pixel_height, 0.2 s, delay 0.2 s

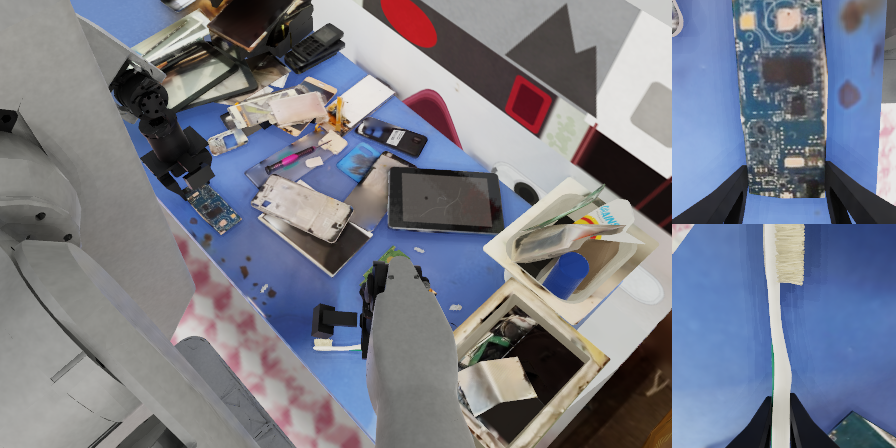R 71 921 333, -4 100 -1, 5 1 100, 11. L -249 922 631, 21 96 -16, -77 7 -64, 48. Camera 939, 0 86 52, 100 0 0

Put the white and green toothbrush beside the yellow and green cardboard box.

R378347017500500500489 L195185017499500499456
